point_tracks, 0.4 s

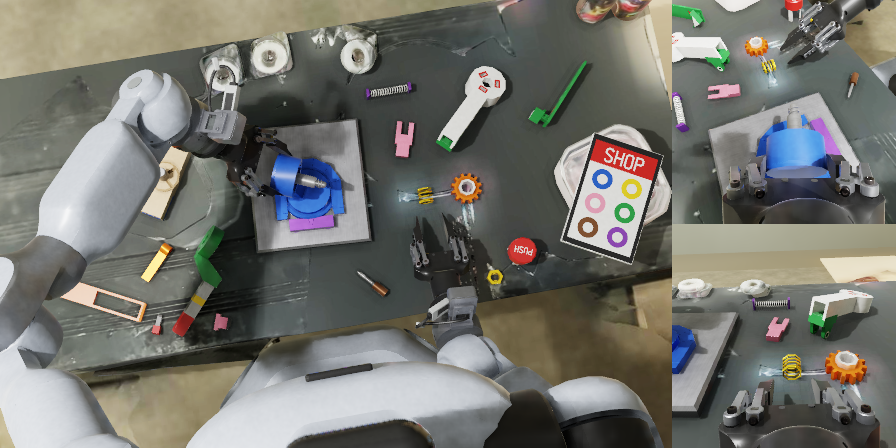R 162 -7 1490, -11 -77 63, 99 -12 3, 43. L -84 -80 1409, 55 27 79, -24 96 -16, 64. Camera 1500, 0 -16 -99
0: (443.7, 276.1, 1.414)
1: (412.2, 222.0, 1.489)
2: (448.5, 217.4, 1.490)
10: (236.7, 149.7, 1.315)
11: (277.5, 199.5, 1.402)
12: (290.5, 150.5, 1.416)

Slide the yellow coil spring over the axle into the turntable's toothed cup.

0: (440.1, 260.5, 1.427)
1: (409.2, 207.6, 1.502)
2: (444.9, 203.2, 1.503)
10: (236.7, 149.7, 1.315)
11: (280.8, 187.2, 1.406)
12: (287.3, 162.6, 1.413)
